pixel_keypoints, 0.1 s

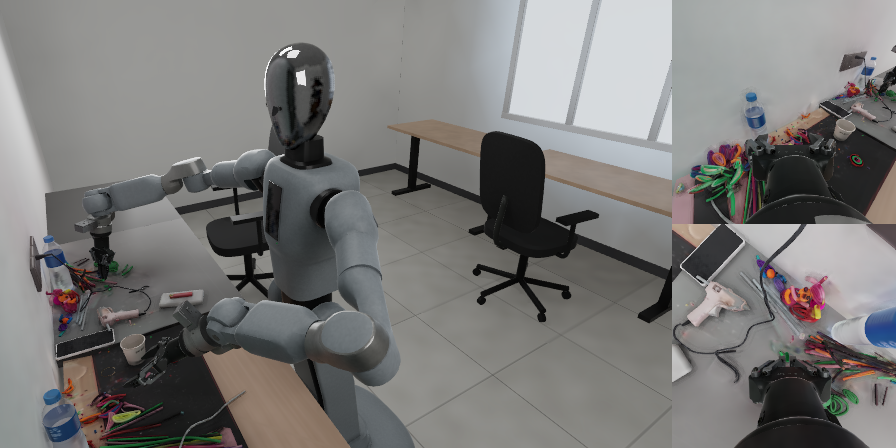R -871 201 1624, -11 94 32, -93 -21 30, 8. L -481 350 1027, -85 46 27, 6 -42 90, 90. Camera 927, 0 -91 -42

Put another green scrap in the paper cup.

R267528478271573479267571477 L337691500
